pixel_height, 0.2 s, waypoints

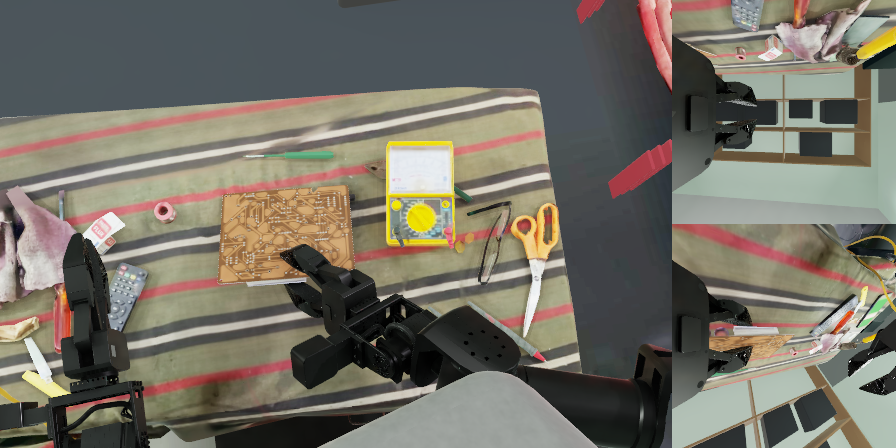R -71 952 188, -64 59 49, -6 -68 73, 37. L -317 811 189, -22 -1 98, 2 -100 0, 26. Camera 994, 0 97 26, 100 0 0

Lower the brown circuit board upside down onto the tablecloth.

R294273025495501496496 L083245183500500500501
